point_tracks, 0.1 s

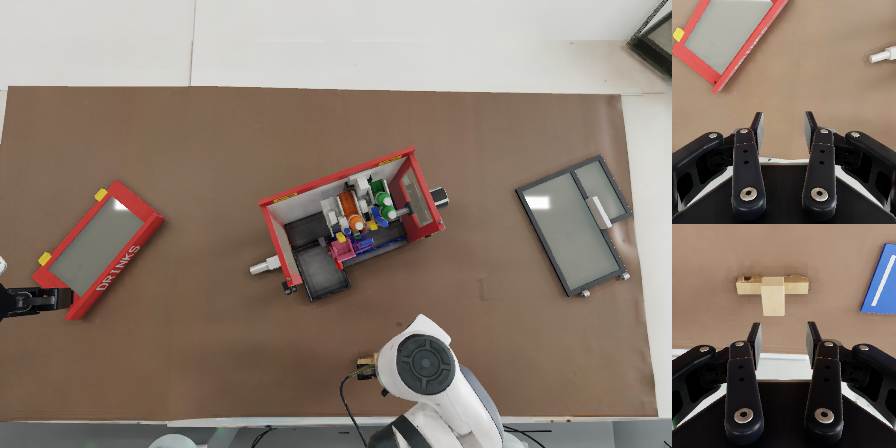R 106 299 753, -1 38 92, 100 -5 3, 39. L -410 108 531, -2 14 99, 100 -6 3, 41. Camera 890, 2 -14 -99
0: (397.8, 369.6, 0.642)
1: (373.5, 371.5, 0.752)
2: (402.5, 369.7, 0.753)
10: (-28.6, 305.5, 0.412)
11: (72.5, 297.9, 0.532)
12: (29.3, 300.5, 0.530)

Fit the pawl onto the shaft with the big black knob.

0: (395.1, 364.5, 0.647)
1: (372.0, 367.0, 0.758)
2: (400.8, 365.1, 0.759)
10: (-28.6, 305.5, 0.412)
11: (72.6, 297.9, 0.532)
12: (29.3, 300.6, 0.530)
